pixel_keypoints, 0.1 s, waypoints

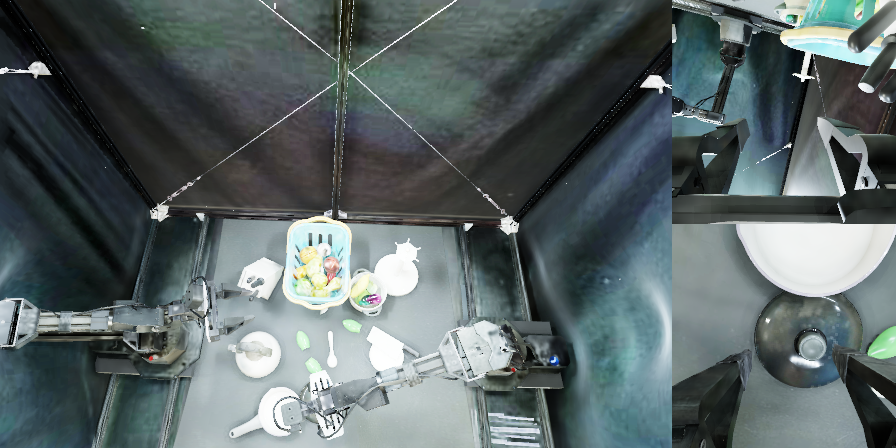R -44 484 1075, -27 49 83, -28 -86 42, 62. L -227 205 1029, 97 -13 20, -23 -77 59, 62. Camera 1243, 3 -45 -89

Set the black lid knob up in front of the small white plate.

R496763507488796507480748506 L362633500
